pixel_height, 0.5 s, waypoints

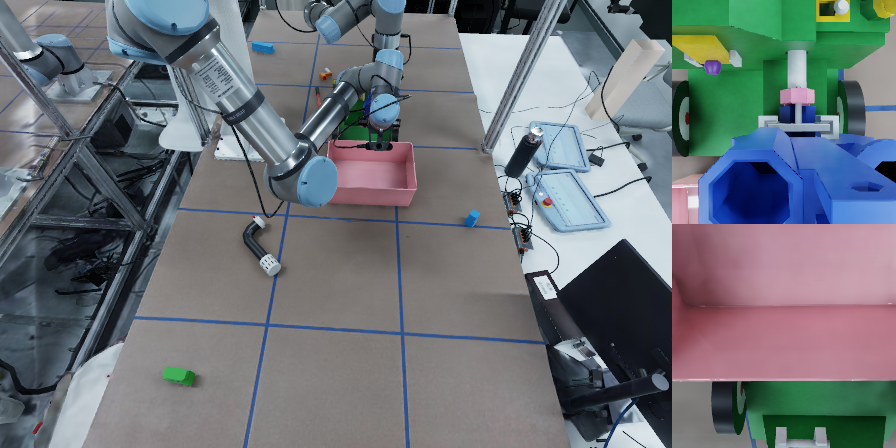R 147 807 987, 5 73 68, -100 0 8, 49. L 150 710 1027, 0 100 1, 100 0 -7, 14. Camera 1012, 0 82 57, 100 0 0

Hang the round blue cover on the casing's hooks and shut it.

R378126205500500500511 L380096300500500501530
